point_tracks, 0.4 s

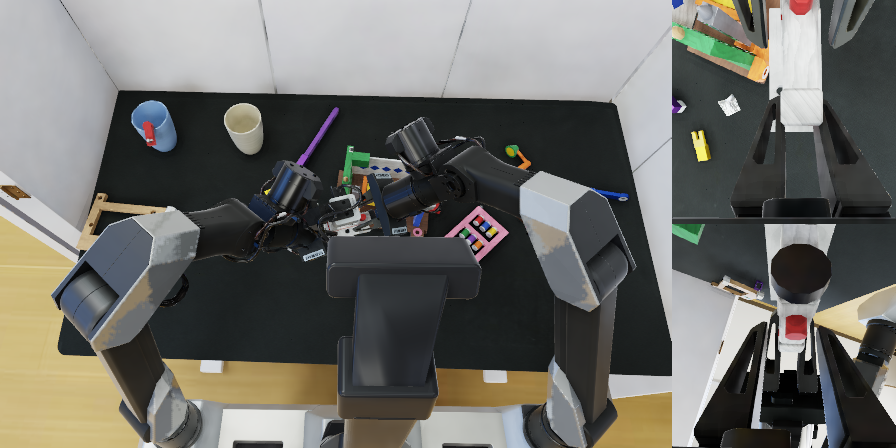R 36 -11 851, -68 30 67, 27 95 -15, 34. L -10 6 867, 49 1 87, 28 95 -16, 20. Camera 968, -1 -39 -92
0: (410.6, 194.3, 0.770)
1: (352.4, 203.0, 0.855)
2: (361.0, 232.4, 0.847)
10: (291.7, 227.6, 0.763)
11: (333.2, 238.3, 0.864)
12: (327.0, 217.0, 0.871)

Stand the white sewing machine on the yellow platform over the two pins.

0: (404.1, 197.6, 0.779)
1: (347.4, 206.2, 0.864)
2: (356.0, 235.5, 0.856)
10: (291.8, 227.6, 0.763)
11: (331.6, 233.1, 0.866)
12: (328.5, 222.4, 0.869)
